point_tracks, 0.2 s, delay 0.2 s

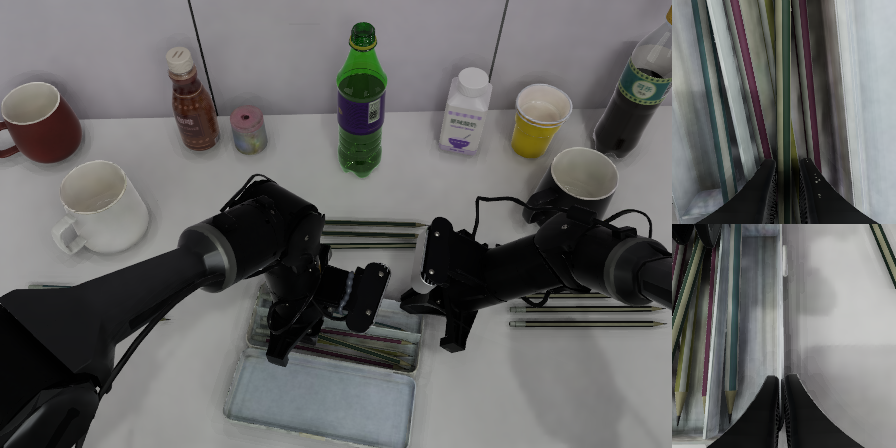R 91 94 754, -64 32 70, 19 -82 54, 2. L -31 125 741, 9 58 81, -33 78 -53, 11. Camera 713, -1 -55 -84
0: (493.7, 276.5, 0.670)
1: (411.0, 310.5, 0.748)
2: (413.3, 294.2, 0.760)
10: (295.4, 278.1, 0.644)
11: (305.3, 342.1, 0.733)
12: (314.6, 319.1, 0.749)

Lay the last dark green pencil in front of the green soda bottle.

0: (493.7, 276.7, 0.669)
1: (411.2, 309.9, 0.749)
2: (413.3, 295.1, 0.759)
10: (295.3, 277.5, 0.646)
11: (305.5, 340.8, 0.735)
12: (314.4, 319.0, 0.751)
